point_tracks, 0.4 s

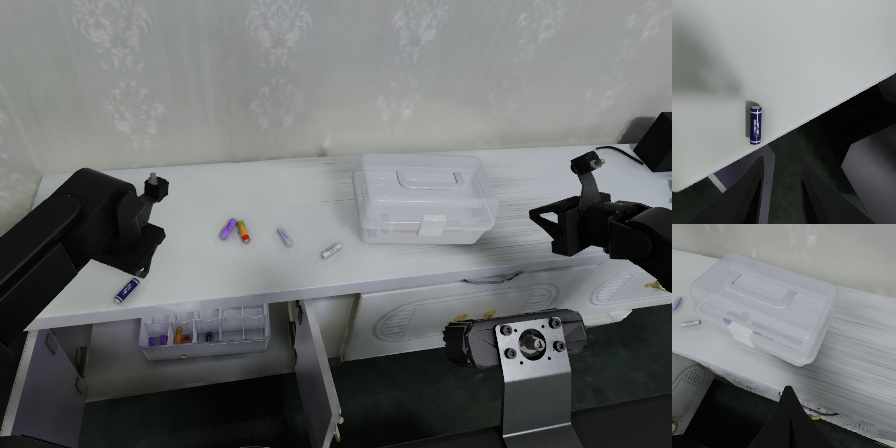R 318 -14 751, -49 -16 86, 85 -32 42, 0. L -303 66 714, -10 58 81, 93 34 -12, 26. Base. Camera 1022, 12 -67 -73
0: (611.0, 228.3, 0.648)
1: (532.1, 217.3, 0.746)
2: (540.5, 213.3, 0.755)
10: (112.9, 221.5, 0.616)
11: (149.0, 273.0, 0.711)
12: (121.9, 262.4, 0.716)
base: (0.000, 0.000, 0.000)

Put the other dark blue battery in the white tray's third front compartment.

0: (611.2, 228.4, 0.648)
1: (532.2, 217.4, 0.746)
2: (540.6, 213.4, 0.755)
10: (102.3, 200.3, 0.637)
11: (134.8, 260.4, 0.722)
12: (109.2, 248.7, 0.731)
